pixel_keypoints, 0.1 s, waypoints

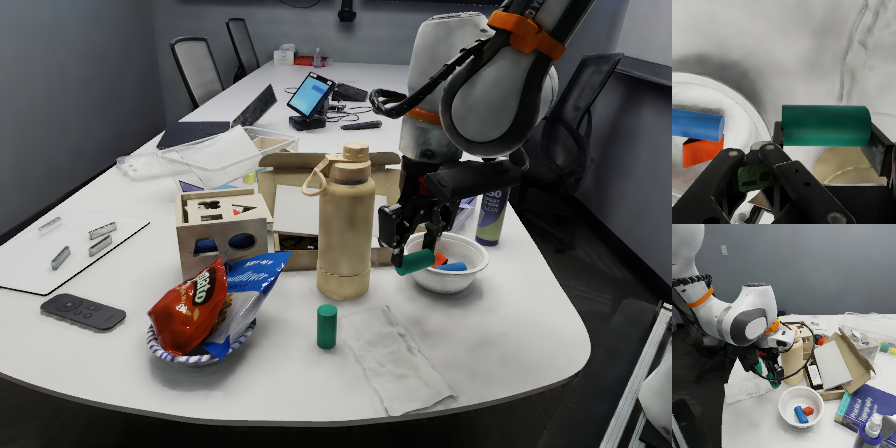R 121 50 715, -5 87 48, -86 21 -47, 60. Camera 457, 3 -90 -44

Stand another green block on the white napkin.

R569456436571560428548571455
